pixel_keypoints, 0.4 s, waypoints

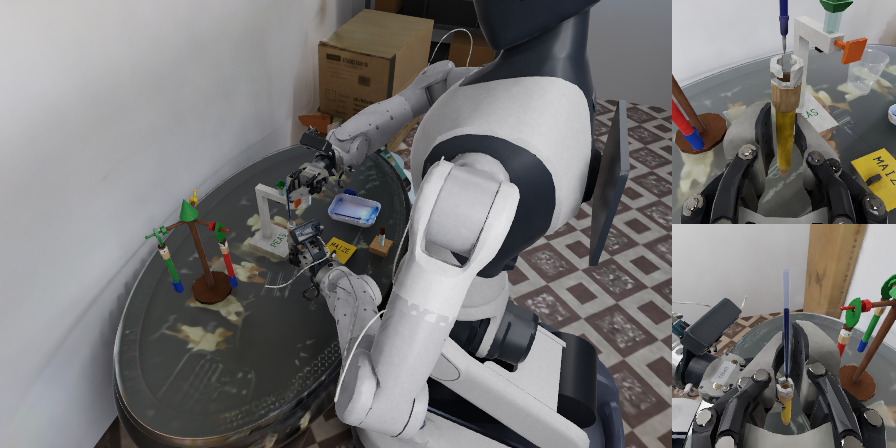R -107 -65 985, -54 58 -61, -84 -38 39, 3. L -108 38 1062, -60 -53 60, 80 -41 44, 16. Camera 958, 0 -72 -69

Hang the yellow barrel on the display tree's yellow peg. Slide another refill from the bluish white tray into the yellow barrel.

R485422500459462501453458498 L485564500460520497455525503
